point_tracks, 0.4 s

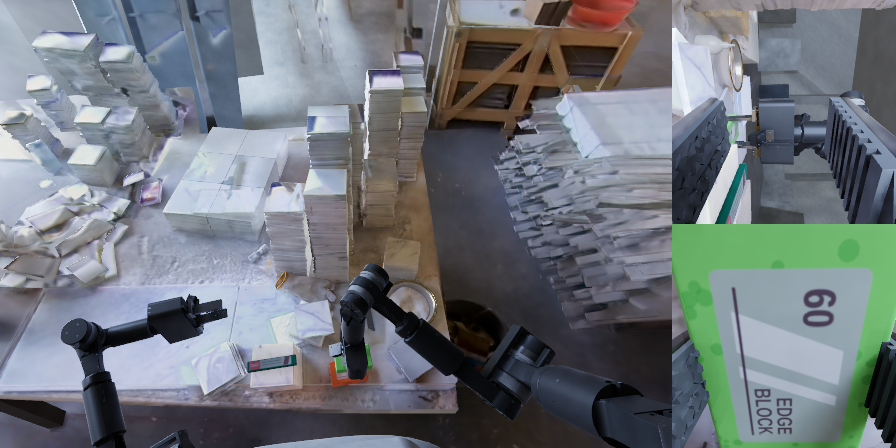R 42 336 965, 3 63 78, -11 -77 63, 52. L -282 207 932, 96 -23 14, -3 -63 -78, 39. Camera 1029, -3 -63 -78
0: (353.2, 339.3, 0.871)
1: (354.8, 372.7, 0.942)
2: (350.9, 344.3, 0.987)
10: (168.5, 322.6, 0.915)
11: (216.0, 303.8, 0.909)
12: (222.5, 315.0, 0.955)

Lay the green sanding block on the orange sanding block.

0: (348.4, 348.4, 0.878)
1: (349.5, 373.0, 0.961)
2: (347.4, 360.6, 0.981)
10: (168.5, 322.6, 0.915)
11: (216.0, 303.8, 0.908)
12: (222.6, 315.1, 0.955)
